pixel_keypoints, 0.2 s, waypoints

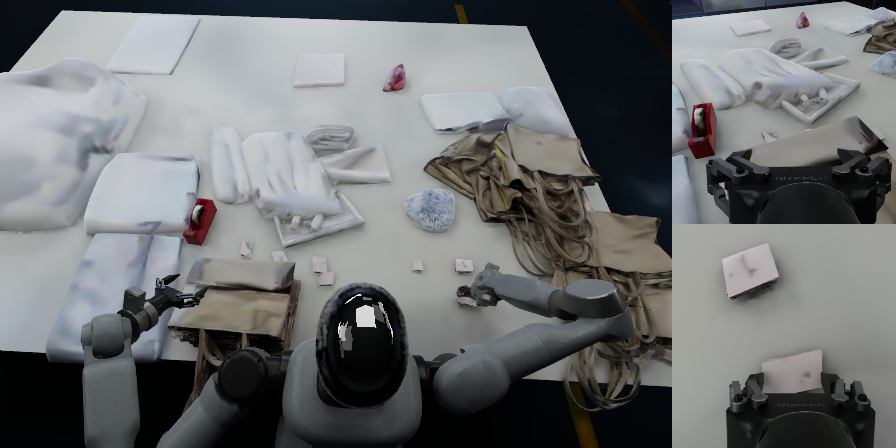R 507 289 1406, 9 35 93, 89 39 -23, 66. L -427 170 1104, 32 -30 90, 92 34 -21, 102. Camera 1343, 2 -55 -84

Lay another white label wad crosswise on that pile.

R640603494622605493642618495
